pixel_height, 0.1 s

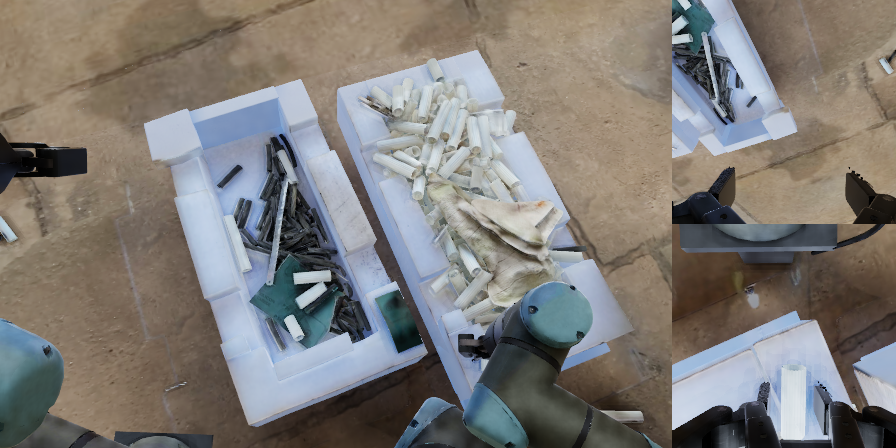R 252 945 135, 0 100 0, -100 0 7, 38. L -339 579 307, 1 87 50, -100 -2 5, 88. Camera 1075, 0 93 36, 100 0 0

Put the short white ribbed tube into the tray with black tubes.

R489354123500500500501
